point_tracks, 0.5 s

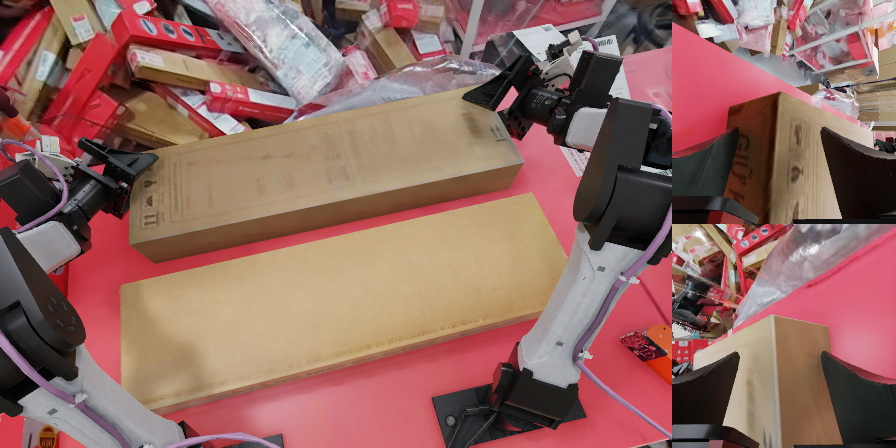R 275 -224 802, -54 -49 69, 64 29 71, 87. L -355 -94 774, 23 -66 72, 54 -53 -66, 87. Camera 701, -6 -45 -89
0: (535.4, 126.8, 0.720)
1: (469.0, 91.7, 0.764)
2: (491.5, 119.1, 0.840)
10: (101.3, 214.7, 0.687)
11: (149.5, 153.9, 0.739)
12: (135.7, 189.7, 0.809)

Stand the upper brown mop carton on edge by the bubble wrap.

0: (528.6, 123.5, 0.701)
1: (459.2, 89.3, 0.742)
2: (481.3, 117.6, 0.821)
10: (107.7, 209.1, 0.667)
11: (159.6, 147.8, 0.715)
12: (146.5, 184.2, 0.788)
